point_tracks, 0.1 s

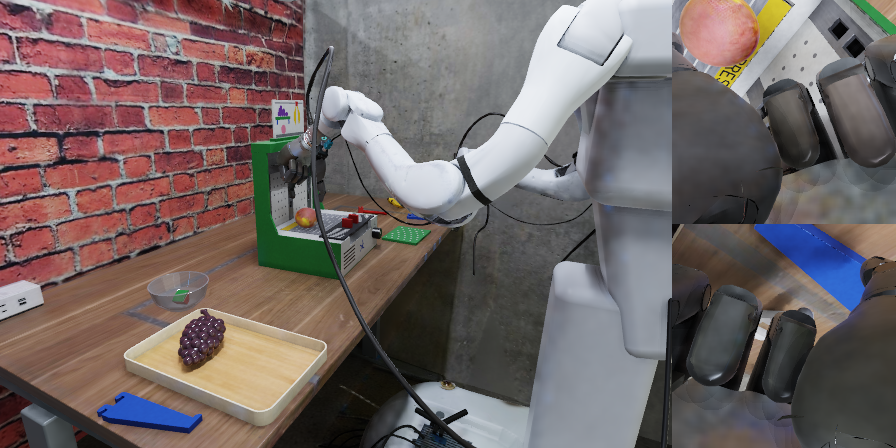R 358 -56 1510, -34 85 40, -37 27 -89, 47, tips -23 -128 249, -21 -185 250, -3 -137 150, 18 -140 143, 34 -152 127. L -82 -71 1068, 1 96 29, -89 -13 43, 75, tips -55 124 240, -56 211 239, -19 146 142, 0 150 131, 19 159 122. Camera 418, 0 -96 -28
0: (445.2, 180.8, 1.462)
1: (432.4, 207.1, 1.540)
2: (429.6, 211.4, 1.481)
3: (-0.023, -0.128, 0.249)
4: (-0.021, -0.185, 0.250)
5: (-0.003, -0.137, 0.150)
6: (0.018, -0.140, 0.143)
7: (0.034, -0.152, 0.127)
10: (304.1, 151.9, 1.033)
11: (290.4, 195.6, 1.088)
12: (320.9, 199.0, 1.047)
13: (-0.055, 0.124, 0.240)
14: (-0.056, 0.211, 0.239)
15: (-0.019, 0.146, 0.142)
16: (0.000, 0.150, 0.131)
17: (0.019, 0.159, 0.122)

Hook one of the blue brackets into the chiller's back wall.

0: (444.9, 182.8, 1.466)
1: (432.0, 209.0, 1.544)
2: (429.0, 213.3, 1.483)
4: (-0.021, -0.184, 0.250)
10: (303.9, 151.7, 1.033)
11: (289.6, 195.4, 1.088)
12: (321.2, 199.0, 1.046)
16: (0.000, 0.150, 0.132)
